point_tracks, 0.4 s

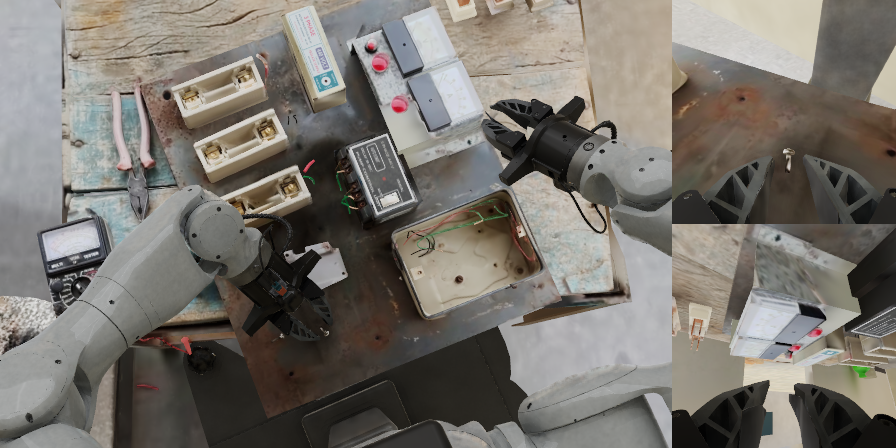R 212 -150 1074, -60 -45 66, -71 69 -17, 20. L -25 152 1178, 58 61 54, -66 74 -13, 21. Camera 1218, 0 -18 -98
0: (562.6, 147.3, 0.994)
1: (502.9, 102.8, 1.077)
2: (482.8, 122.6, 1.070)
10: (268.9, 280.2, 1.113)
11: (310.0, 337.3, 1.175)
12: (328.6, 316.4, 1.180)

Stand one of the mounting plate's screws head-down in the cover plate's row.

0: (562.7, 147.2, 0.994)
1: (502.9, 102.7, 1.077)
2: (482.8, 122.7, 1.070)
10: (269.7, 279.8, 1.113)
11: (312.3, 335.2, 1.176)
12: (327.8, 317.8, 1.180)
